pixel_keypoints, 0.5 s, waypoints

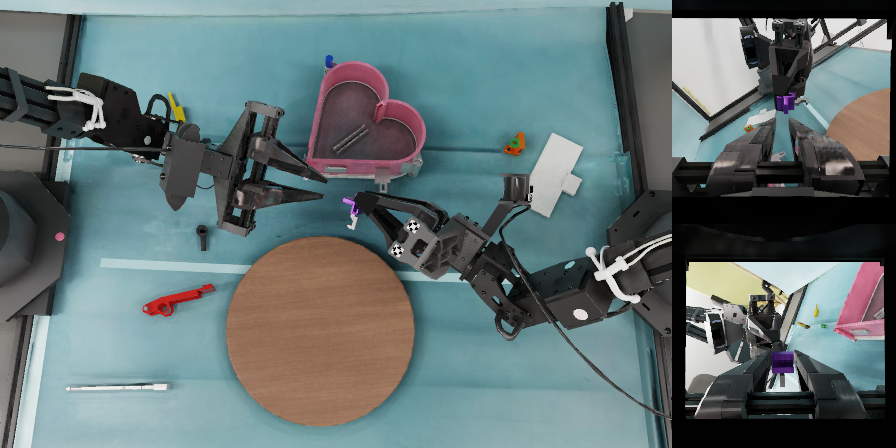R 39 -30 689, -80 -56 22, 32 -10 94, 25. L -23 -43 692, 96 28 -3, -27 94 22, 14. Camera 815, 4 -27 -96

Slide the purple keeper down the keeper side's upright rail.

R620550500531463517535461483 L409419502502486502512439501
